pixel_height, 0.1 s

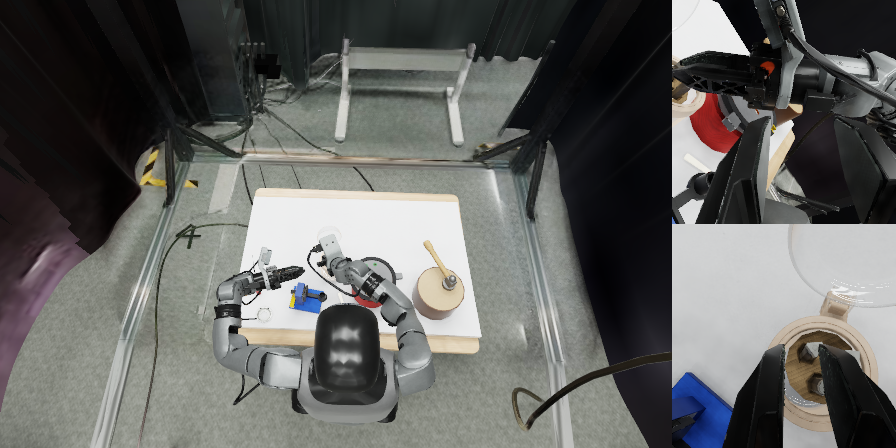R -31 1076 505, -32 71 62, 90 2 44, 19. L -104 979 415, 94 8 32, 25 -81 -53, 36. Camera 1224, 0 87 50, 100 0 0

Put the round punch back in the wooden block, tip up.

R329257142495505496499 L300270244500500500501
